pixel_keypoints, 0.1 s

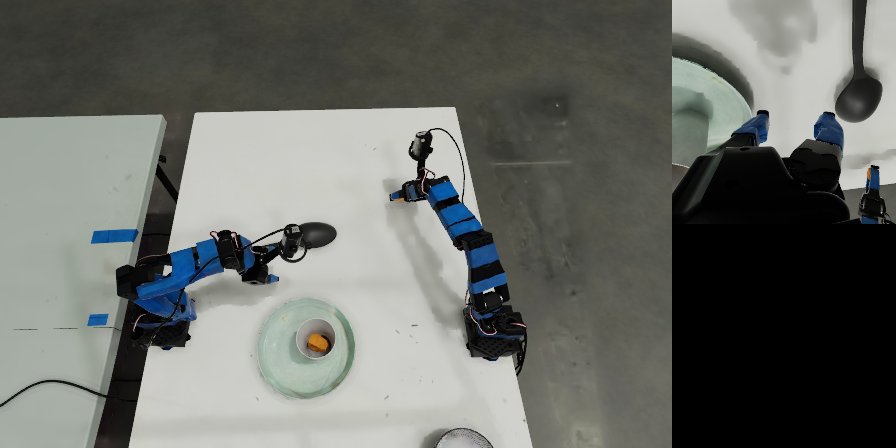R 173 -71 950, -15 6 99, 98 -13 16, 42. L -127 92 786, 34 35 87, 0 -93 37, 45. Camera 844, -1 -47 -88

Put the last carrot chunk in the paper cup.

R590442493566454497574452490 L404540502438541503436591500
